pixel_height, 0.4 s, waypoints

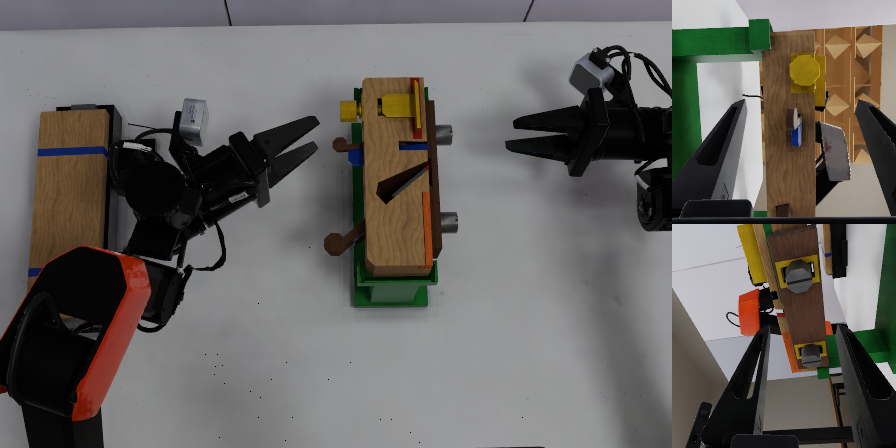R 207 790 357, -100 0 0, 0 98 -17, 40. L -31 770 345, 83 3 55, 4 -100 -1, 69. Camera 913, 0 95 30, 100 0 0

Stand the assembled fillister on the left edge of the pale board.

R519134124 L331165136498512497499
